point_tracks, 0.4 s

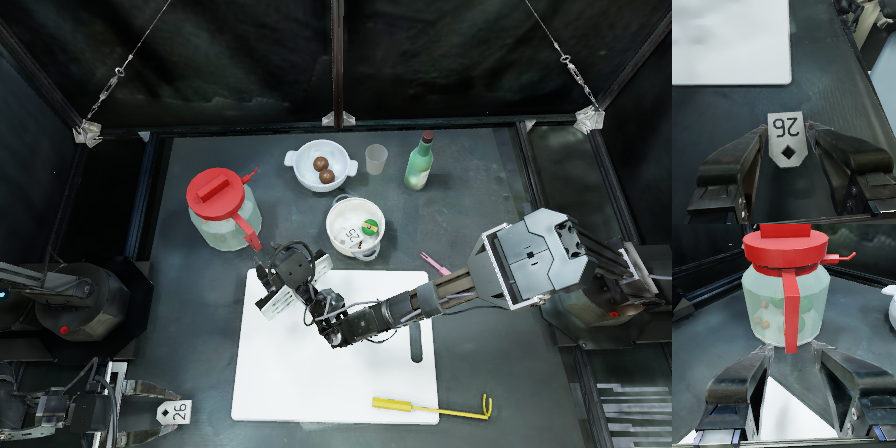R -130 57 793, -66 -55 51, 74 -61 29, 34. L -273 313 704, 87 18 46, 4 90 -44, 35. Camera 811, -1 -44 -90
0: (306.5, 295.5, 0.732)
1: (255.1, 263.8, 0.785)
2: (277.7, 245.6, 0.801)
10: (89.5, 413.7, 0.650)
11: (169.4, 430.7, 0.692)
12: (173.7, 394.5, 0.716)

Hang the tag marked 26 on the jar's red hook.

0: (306.6, 295.5, 0.732)
1: (255.2, 263.8, 0.786)
2: (277.7, 245.6, 0.801)
10: (88.7, 410.7, 0.642)
11: (169.9, 419.5, 0.692)
12: (171.9, 406.2, 0.702)
